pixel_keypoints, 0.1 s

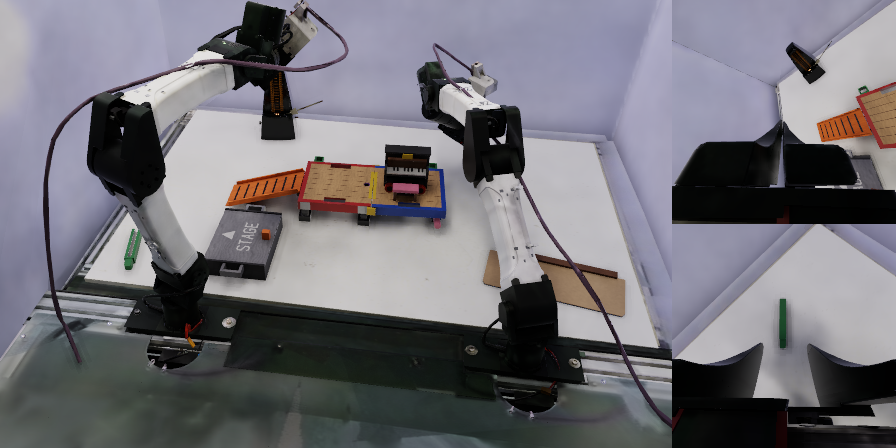R 330 -207 1474, 71 10 70, 55 54 -64, 70. L -159 -312 1218, -1 -34 94, 69 68 25, 0. Camera 863, 0 -77 -63

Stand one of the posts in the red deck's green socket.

R605373518621373518648399515 L413277500424273500417262500
